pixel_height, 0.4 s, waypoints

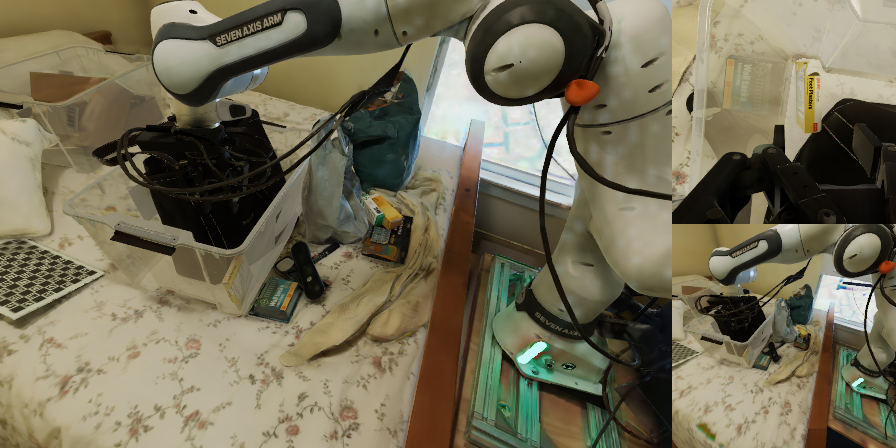R -203 430 536, 10 98 -19, -98 13 13, 54. Camera 689, 5 65 76, 100 -8 0

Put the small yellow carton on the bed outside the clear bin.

R218224208501507496499
